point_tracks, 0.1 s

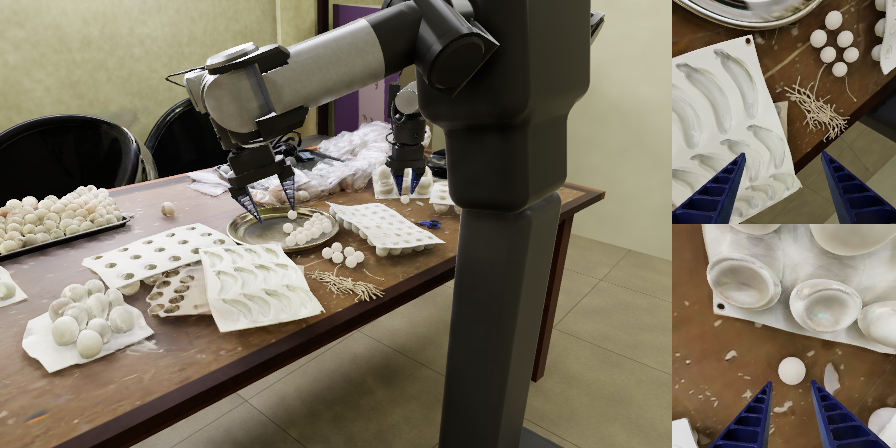R 208 -97 1549, -4 86 51, 96 -11 25, 35. L -124 -24 1068, 34 85 40, 93 -36 -4, 69. Camera 543, 0 -92 -38
0: (410.1, 154.3, 1.488)
1: (397.0, 192.4, 1.542)
2: (414.2, 190.8, 1.556)
10: (252.5, 159.6, 1.021)
11: (296.1, 204.5, 1.066)
12: (256.0, 219.9, 1.070)

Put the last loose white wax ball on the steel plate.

0: (409.8, 158.9, 1.495)
1: (396.8, 196.7, 1.549)
2: (414.1, 195.0, 1.563)
10: (252.6, 159.6, 1.020)
11: (296.5, 204.4, 1.066)
12: (255.8, 220.0, 1.069)
